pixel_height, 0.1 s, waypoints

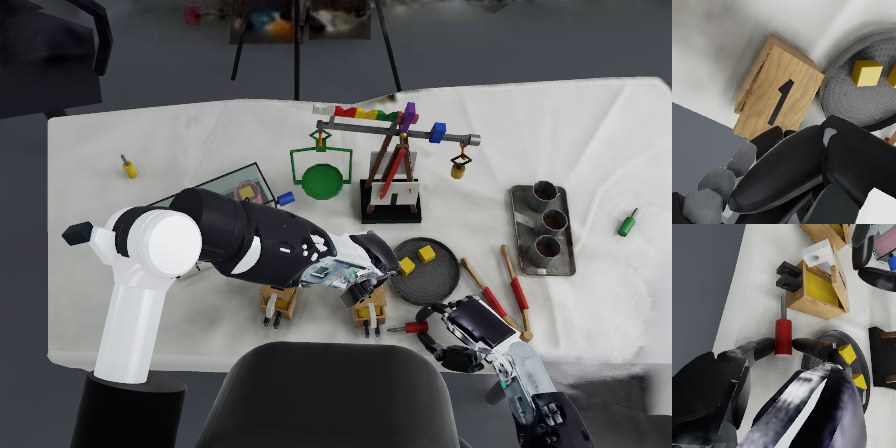R 129 872 292, -70 63 33, -11 -56 82, 14, tips 20 5 147, 12 46 144, 0 30 93, -13 21 91, -33 33 93. L 55 818 334, 22 97 -13, 77 -9 63, 0, tips 17 25 144, 28 50 134, 28 31 78, 40 30 74, 52 32 72. Camera 895, 0 88 48, 100 0 0

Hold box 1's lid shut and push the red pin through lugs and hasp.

R418327023500503501486t500500500 L372292063500500500501t500500500m500500500
